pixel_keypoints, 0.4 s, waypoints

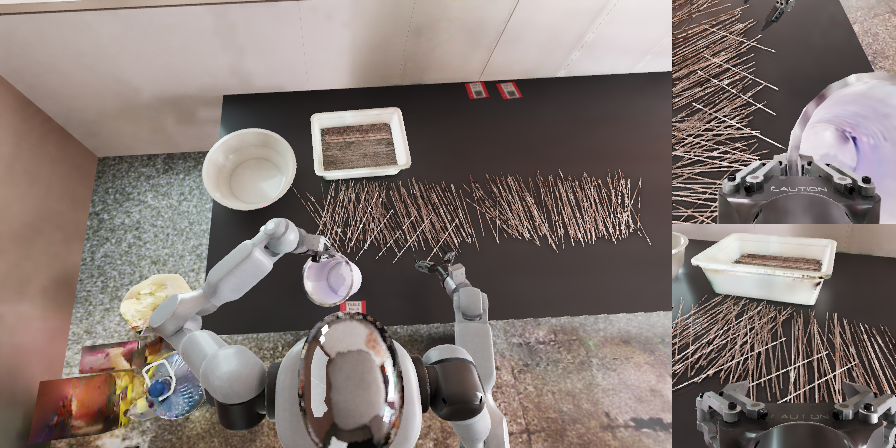R 339 93 1283, -23 -50 83, 95 -29 8, 101. L -5 104 1190, 50 25 83, -16 97 -19, 13. Camera 1389, -1 -37 -93

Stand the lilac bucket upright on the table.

L492522522503545524504537524
